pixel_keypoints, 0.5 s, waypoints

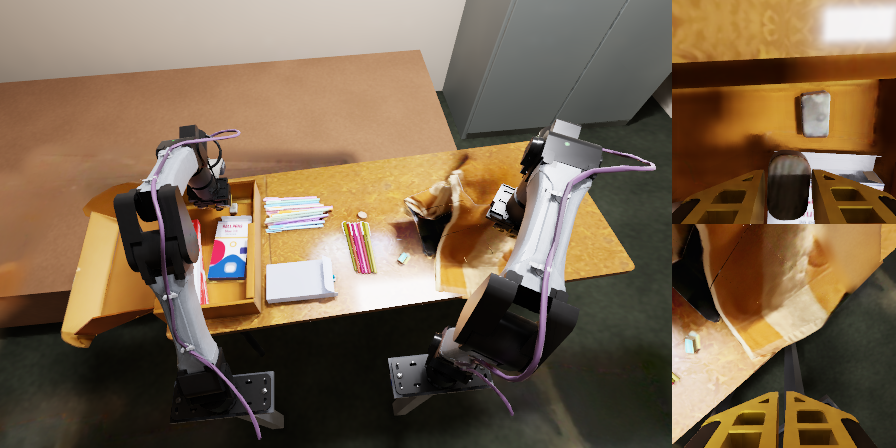R 333 10 712, 11 41 90, 83 46 -32, 0. L -310 -53 973, 3 39 92, 100 -9 0, 20. Camera 854, -2 -53 -85

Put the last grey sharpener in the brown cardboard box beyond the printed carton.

R694466500665504500675512500 L361442533382471531371474529
